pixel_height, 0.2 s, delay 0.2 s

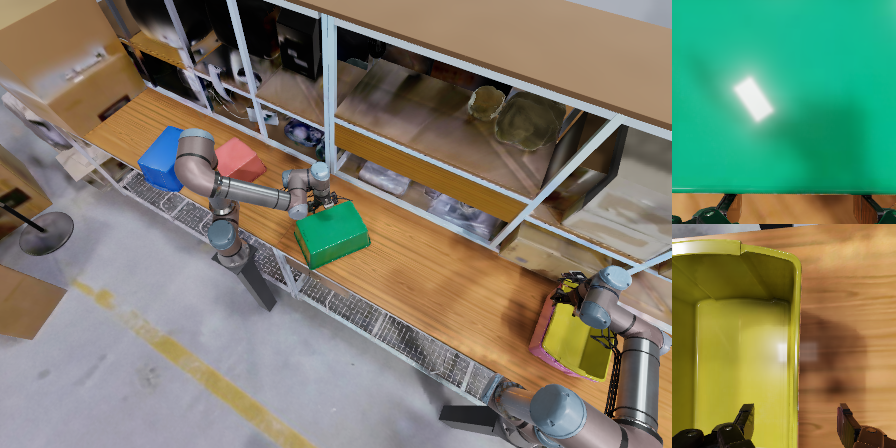R 874 1254 321, 7 100 -5, -83 9 55, 68. L -65 1358 824, 0 100 0, -91 0 -42, 88. Camera 1479, 0 88 48, 100 0 0

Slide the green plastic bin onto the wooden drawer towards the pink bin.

R564308225500500500501 L327215121500507500500
